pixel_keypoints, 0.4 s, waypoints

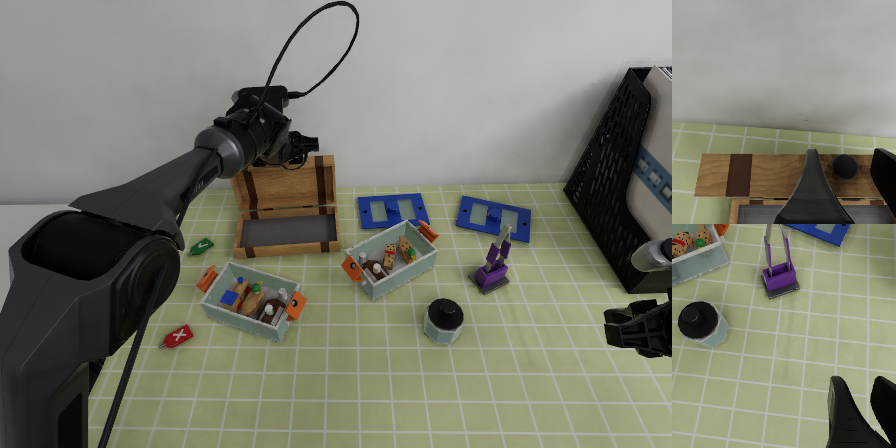R 333 108 433, -3 13 99, 100 -9 4, 21. L -102 -128 693, -2 -2 100, 100 -7 2, 36. Camera 567, -3 -67 -74

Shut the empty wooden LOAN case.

R882667501770644500808638501 L435376500452395500437396500
